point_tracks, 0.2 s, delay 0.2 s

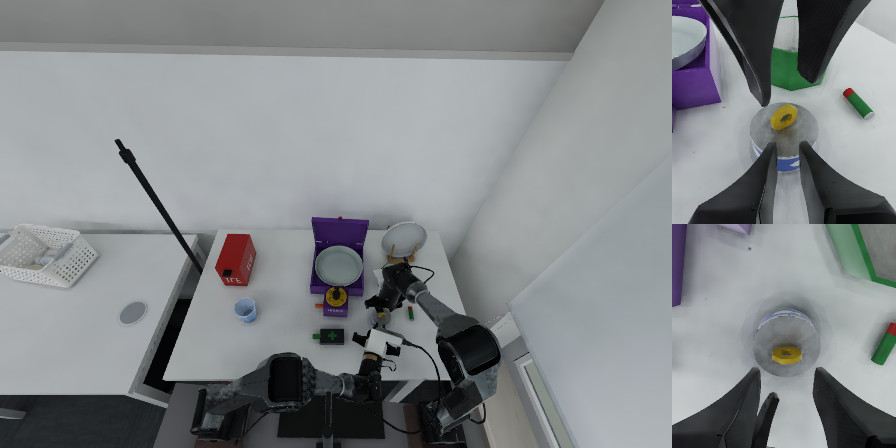R 159 280 881, -2 66 75, 97 -16 17, 36. L 143 340 879, 30 -36 89, 95 22 -23, 15. Camera 934, 2 -66 -75
0: (390.6, 292.1, 0.791)
1: (376.3, 311.3, 0.876)
2: (392.3, 307.6, 0.886)
10: (373.4, 357.1, 0.772)
11: (385.0, 329.6, 0.875)
12: (374.6, 326.4, 0.883)

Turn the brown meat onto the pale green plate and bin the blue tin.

0: (390.7, 292.1, 0.791)
1: (376.2, 311.3, 0.876)
2: (392.5, 307.5, 0.886)
10: (373.9, 356.0, 0.772)
11: (386.0, 326.9, 0.871)
12: (375.5, 323.3, 0.878)
